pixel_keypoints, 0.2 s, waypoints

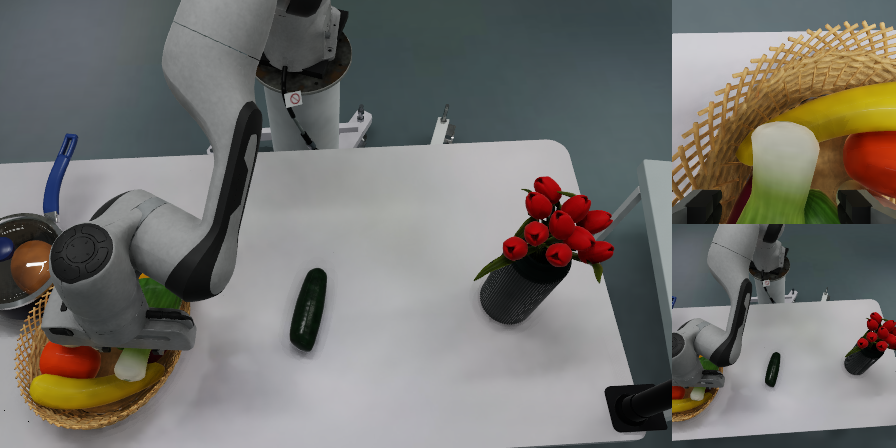R -311 187 877, -9 55 83, -100 -6 -7, 65. Camera 967, 1 -47 -88

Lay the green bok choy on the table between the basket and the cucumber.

R282644517325693516272689516
